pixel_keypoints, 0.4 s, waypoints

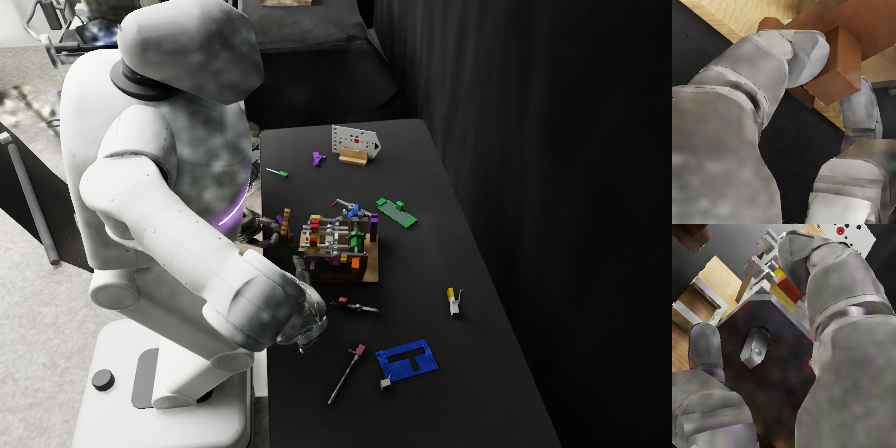R -98 106 1195, -38 -67 64, -4 -67 -74, 47, tips -51 -67 200, -48 -125 200, -24 -78 97, -5 -82 91, 16 -87 80. L -160 20 1336, 100 4 -4, -6 72 -69, 14, tips -42 83 193, -42 105 193, -25 77 99, -5 79 94, 14 83 85. Camera 1058, 0 -69 -73

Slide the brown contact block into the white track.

R477623500461579502458552498t500499500i500500500 L397517498440524501442515494t500500500
